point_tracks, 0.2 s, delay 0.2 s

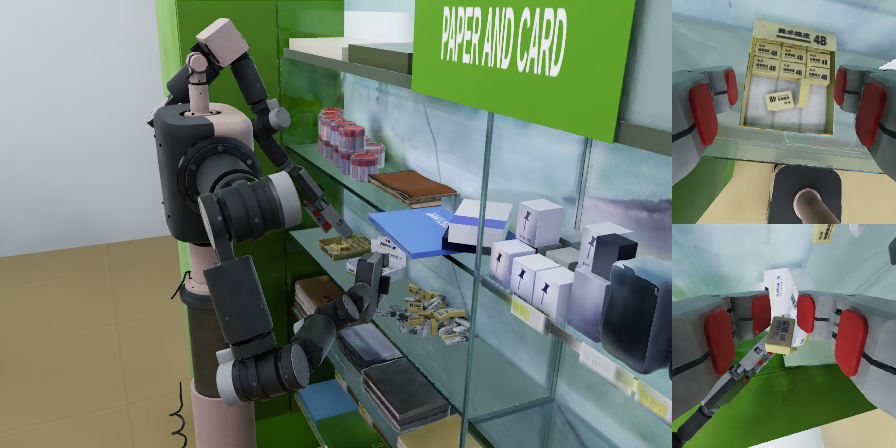R 120 125 1594, 23 -10 97, -15 98 14, 26. L 5 22 1913, 56 70 44, 46 18 -87, 106. Camera 744, 0 -94 -34
0: (373.5, 280.1, 1.478)
1: (382.8, 263.0, 1.591)
2: (380.1, 279.9, 1.597)
10: (315.8, 203.8, 1.860)
11: (346.9, 235.0, 1.858)
12: (328.7, 227.4, 1.968)

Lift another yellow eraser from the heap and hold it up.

0: (374.1, 283.7, 1.495)
1: (391.2, 261.5, 1.595)
2: (376.4, 267.9, 1.613)
10: (315.8, 203.8, 1.861)
11: (346.9, 235.0, 1.858)
12: (328.7, 227.4, 1.968)
